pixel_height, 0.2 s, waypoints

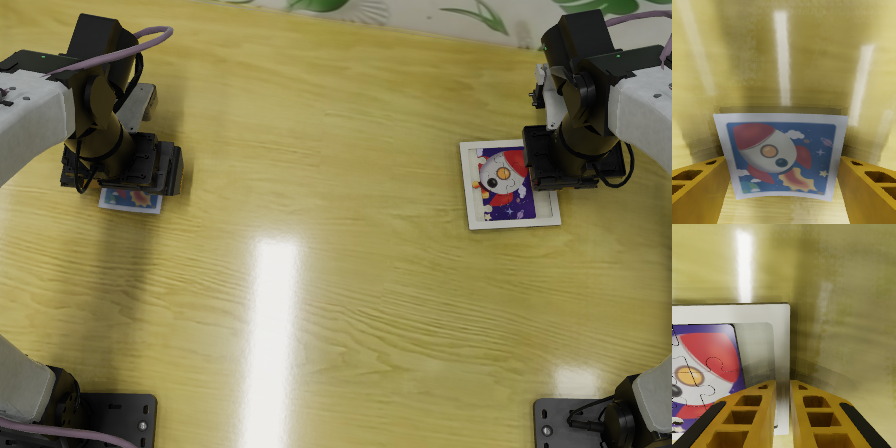R 241 840 293, 0 100 -1, 100 0 6, 8. L -262 843 295, 0 100 -1, 100 0 -10, 73. Camera 857, -2 96 27, 100 2 0

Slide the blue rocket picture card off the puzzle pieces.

R554155046508499501492 L127157044508500499494
